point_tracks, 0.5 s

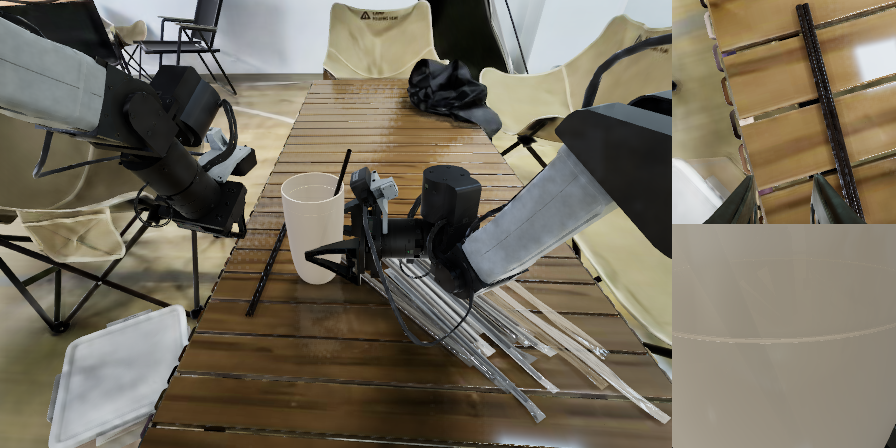R -23 20 511, -99 -1 13, 11 -58 81, 78. L -156 7 523, 19 44 88, 94 17 -29, 28. Camera 387, -2 -81 -59
0: (404.0, 238.6, 0.495)
1: (314.5, 259.9, 0.471)
2: (324.4, 218.5, 0.550)
10: (185.8, 185.3, 0.418)
11: (245.2, 231.5, 0.516)
12: (217.5, 225.9, 0.530)

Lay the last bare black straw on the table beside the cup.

0: (403.8, 238.3, 0.495)
1: (314.7, 258.3, 0.474)
2: (323.9, 219.4, 0.548)
10: (139.1, 190.4, 0.350)
11: (238.2, 207.4, 0.449)
12: (211.8, 194.0, 0.469)
